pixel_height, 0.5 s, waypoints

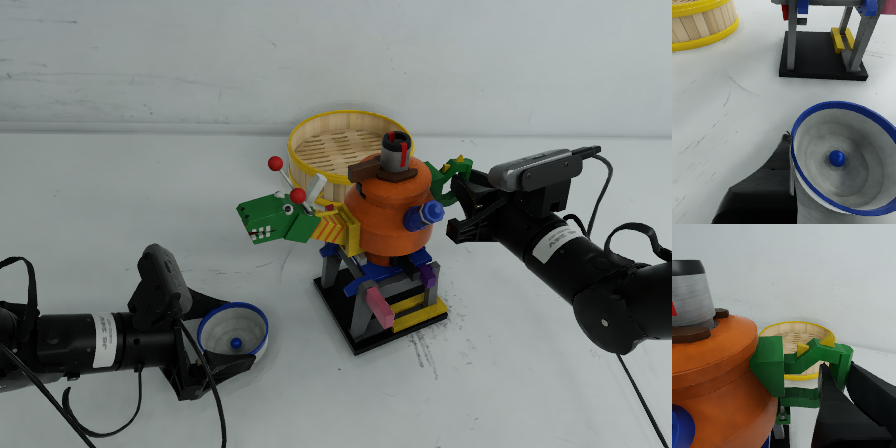R 160 344 456, -42 10 90, 91 1 42, 18. L -117 473 329, 75 51 42, 49 0 -87, 81. Camera 515, 1 67 74, 100 -1 0

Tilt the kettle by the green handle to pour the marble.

R475190169500499499505 L231340030500500500489
